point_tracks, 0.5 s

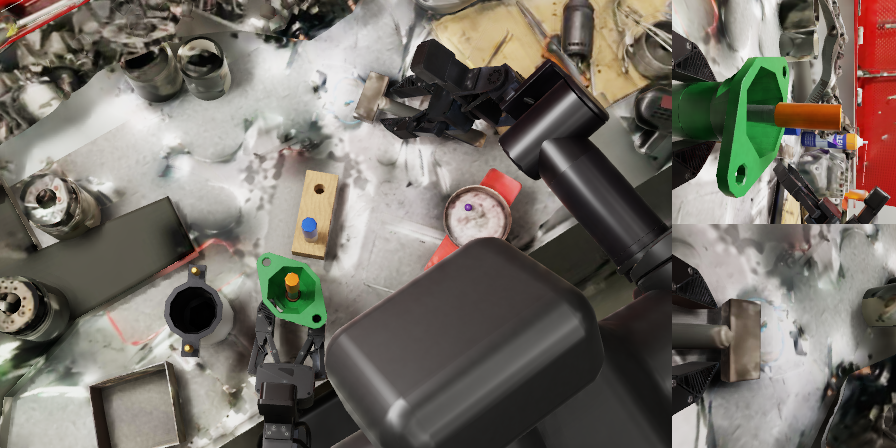R 93 -185 1257, -60 -4 80, 34 -92 21, 49. L -62 105 1158, 6 -89 46, 100 6 -2, 50. Camera 1203, 0 -22 -98
0: (447.5, 102.4, 1.161)
1: (387.0, 127.5, 1.250)
2: (401.0, 89.4, 1.264)
10: (286.8, 374.7, 1.102)
11: (317.8, 296.9, 1.157)
12: (270.6, 294.0, 1.158)

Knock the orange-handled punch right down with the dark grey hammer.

0: (446.8, 103.0, 1.162)
1: (386.2, 128.3, 1.251)
2: (400.5, 89.6, 1.265)
10: (286.5, 375.4, 1.103)
11: (303.0, 296.9, 1.159)
12: (284.8, 295.7, 1.159)
